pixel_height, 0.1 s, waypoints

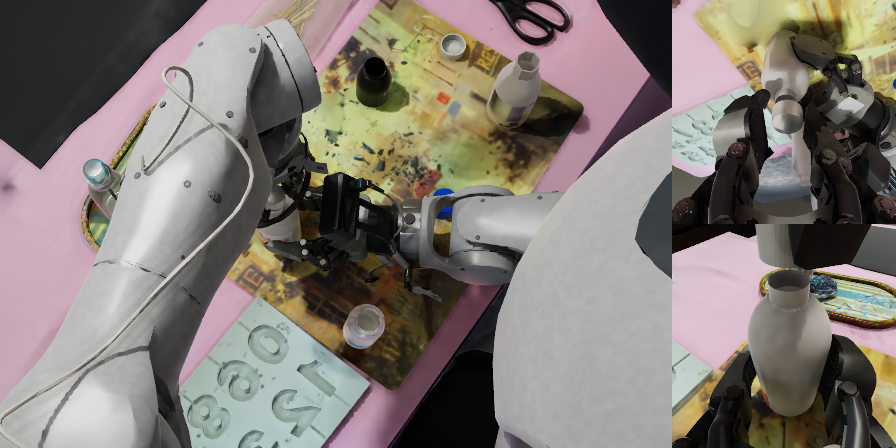R -72 934 315, -99 11 10, 10 0 99, 54. L -68 844 317, 0 100 0, 89 0 46, 25. Camera 988, 0 95 32, 100 0 0

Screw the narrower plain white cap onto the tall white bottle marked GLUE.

R275222054499500499460 L272199127500500500475
